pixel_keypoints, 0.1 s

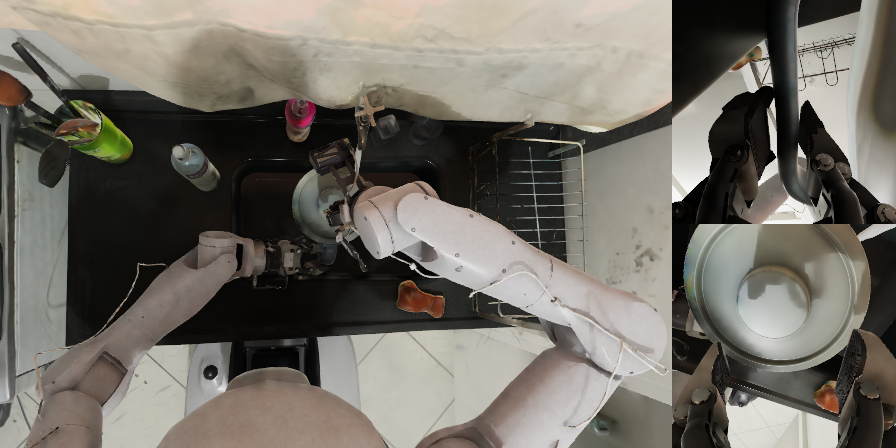R 19 -35 747, -27 -12 96, 89 -41 20, 81. L -24 78 920, 92 4 39, 10 -98 -14, 16. Camera 1079, 14 -8 -99

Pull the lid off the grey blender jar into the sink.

R523476503482484506527455502 L440548500490543501489556499
